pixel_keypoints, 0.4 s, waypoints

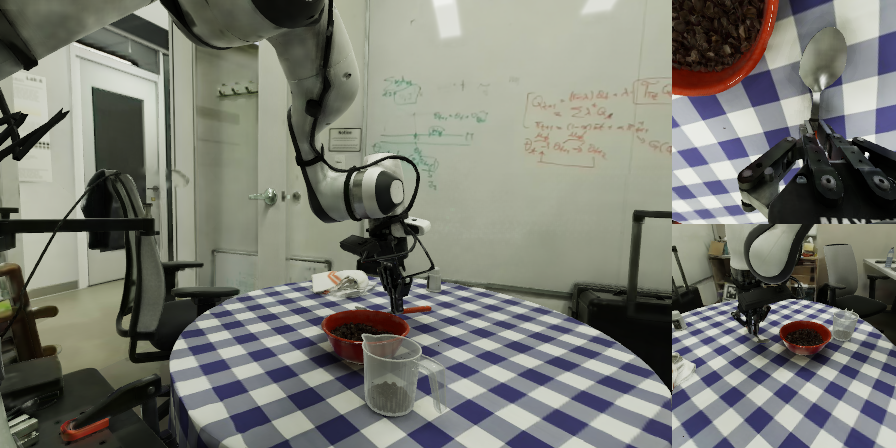R 139 190 802, 12 99 12, -32 -8 94, 13. Camera 298, 2 -100 -9

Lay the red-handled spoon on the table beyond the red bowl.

R557558510564635520559630505
